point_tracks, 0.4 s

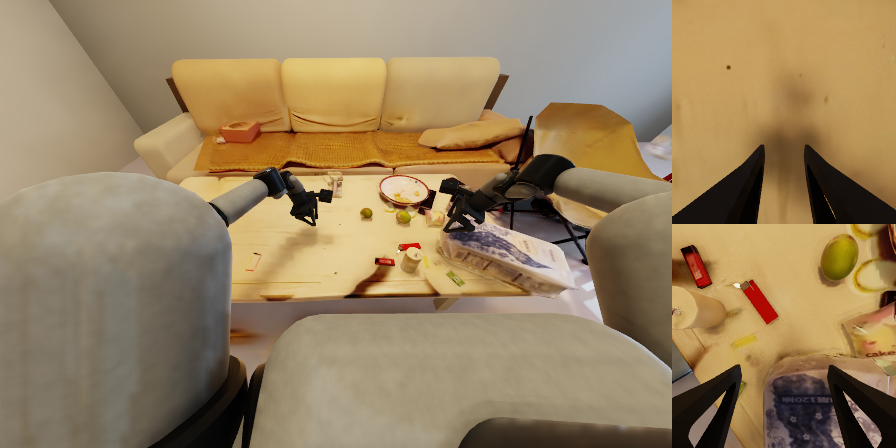R 359 -6 595, -31 52 80, 50 -63 60, 74. L -80 -13 680, 36 68 64, -14 72 -68, 33. Base. Camera 565, -1 -69 -72
0: (485.3, 198.1, 0.500)
1: (447.4, 231.6, 0.567)
2: (451.4, 213.2, 0.623)
10: (297.6, 194.4, 0.603)
11: (312.3, 225.5, 0.662)
12: (315.5, 215.3, 0.698)
base: (0.000, 0.000, 0.000)

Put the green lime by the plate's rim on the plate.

0: (485.2, 198.1, 0.500)
1: (447.4, 231.8, 0.566)
2: (451.4, 213.1, 0.624)
10: (297.7, 194.4, 0.603)
11: (312.3, 225.7, 0.661)
12: (315.6, 215.2, 0.698)
base: (0.019, 0.000, 0.000)
